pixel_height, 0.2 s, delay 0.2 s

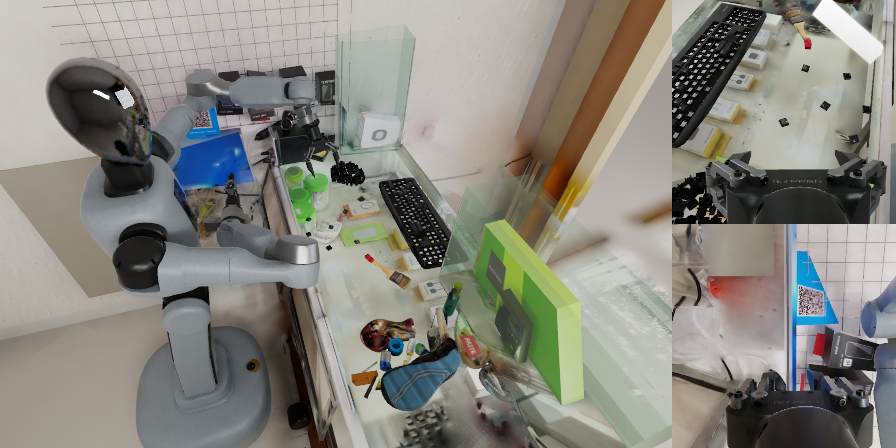R -372 868 1108, -19 0 98, 0 -100 0, 39. L -30 858 1134, 33 81 -49, -84 0 -55, 102. Camera 983, 0 70 71, 100 0 0

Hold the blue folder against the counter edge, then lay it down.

R232179116500500500495 L327173124
